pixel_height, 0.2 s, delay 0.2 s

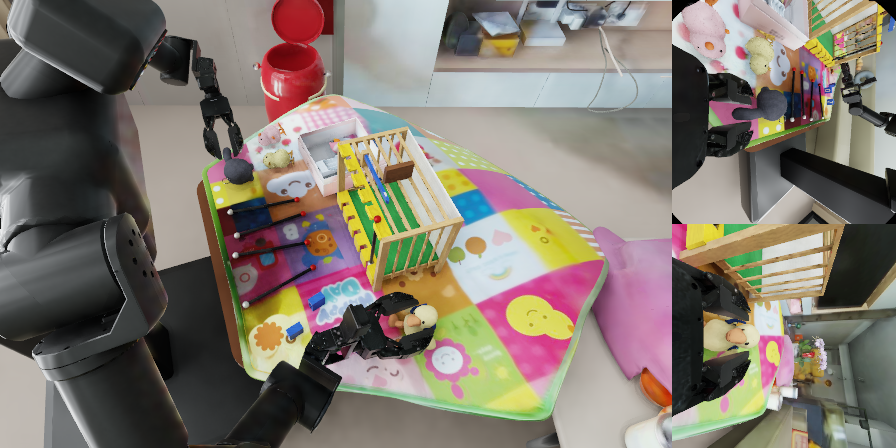R 192 839 327, 92 15 36, 36 0 -93, 59. L -316 873 836, 22 61 -76, -96 0 -28, 33. Camera 915, 0 83 56, 100 0 0

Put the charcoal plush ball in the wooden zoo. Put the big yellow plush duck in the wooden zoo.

R427316074500501500452 L228154041501498501467
